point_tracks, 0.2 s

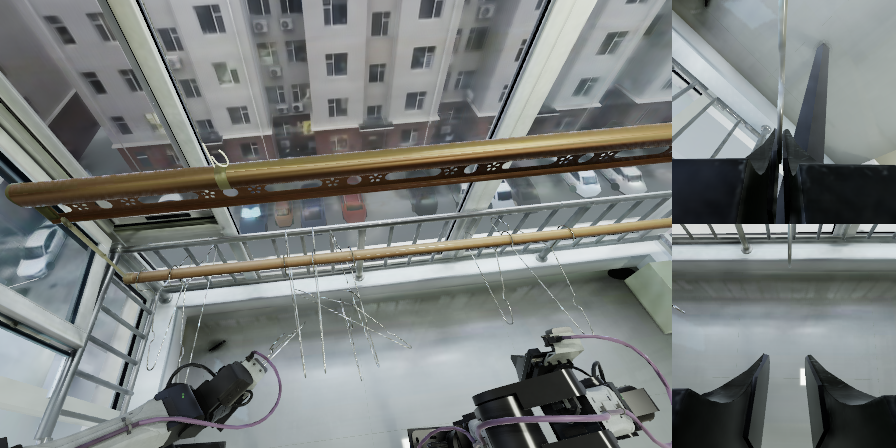R 435 312 739, -10 -38 92, 99 -9 7, 29. L -270 442 770, 5 32 95, 75 61 -25, 2. Camera 859, -3 -63 -78
0: (560.6, 404.0, 0.629)
1: (512.1, 358.8, 0.738)
2: (532.1, 356.3, 0.741)
10: (202.6, 418.6, 0.656)
11: (228.0, 409.0, 0.767)
12: (221.9, 402.0, 0.773)

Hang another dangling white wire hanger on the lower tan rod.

0: (560.6, 404.1, 0.629)
1: (511.9, 358.8, 0.738)
2: (532.3, 356.3, 0.741)
10: (206.3, 417.5, 0.650)
11: (234.0, 404.6, 0.762)
12: (227.4, 399.9, 0.767)
